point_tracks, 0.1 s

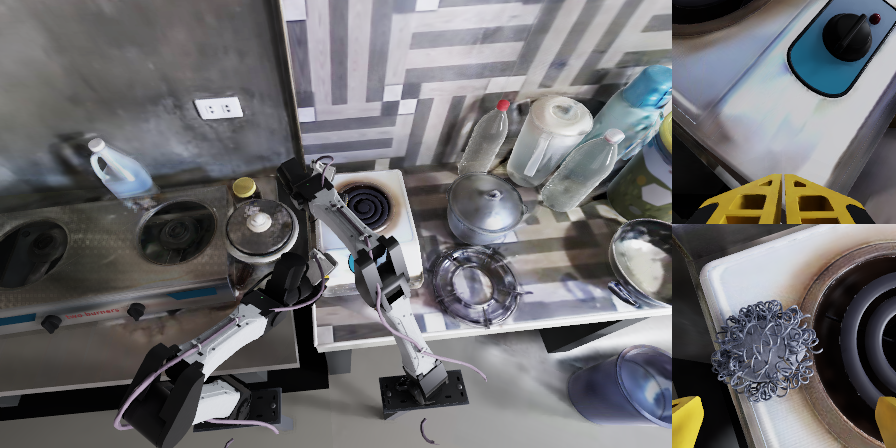R -35 -72 1015, 21 -8 97, 96 22 -19, 87. L -36 132 932, 51 -18 84, 68 68 -27, 0. Camera 978, -3 -53 -85
0: (312.6, 199.3, 0.898)
1: (306.5, 195.2, 1.025)
2: (341.7, 202.7, 1.005)
10: (294.6, 288.8, 0.831)
11: (324.9, 276.6, 0.929)
12: (319.8, 271.2, 0.934)

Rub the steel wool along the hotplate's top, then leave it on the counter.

0: (308.9, 198.0, 0.901)
1: (303.8, 192.9, 1.028)
2: (338.5, 201.0, 1.008)
10: (297.6, 289.6, 0.838)
11: (327.2, 277.3, 0.936)
12: (322.2, 271.9, 0.942)
